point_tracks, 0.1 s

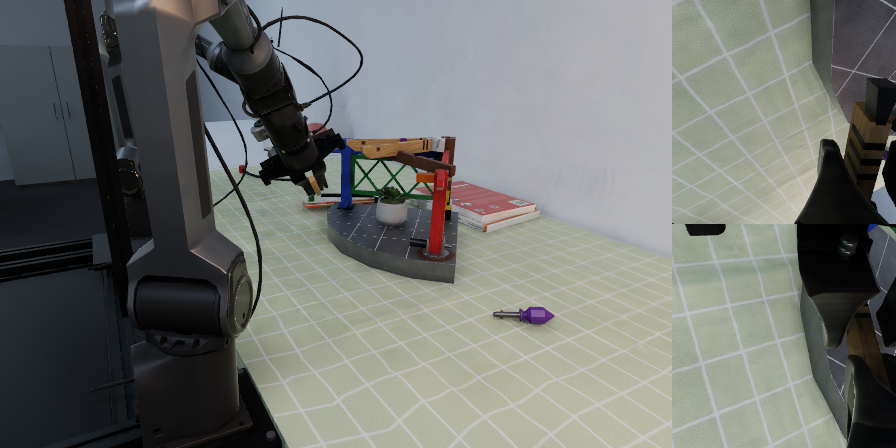R -37 -68 778, 25 51 82, 90 -44 0, 8. L -37 -69 813, 44 90 0, 90 -44 1, 27. Camera 337, 0 -94 -34
0: (291.6, 138.5, 0.679)
1: (307.2, 188.3, 0.778)
2: (321.9, 181.1, 0.778)
10: (286.4, 126.6, 0.813)
11: (327.2, 180.2, 0.814)
12: (304.2, 191.5, 0.813)

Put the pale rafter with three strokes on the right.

0: (291.5, 138.5, 0.679)
1: (309.2, 187.2, 0.778)
2: (319.5, 182.2, 0.778)
10: (285.6, 126.8, 0.814)
11: (326.9, 180.2, 0.814)
12: (302.6, 192.1, 0.814)
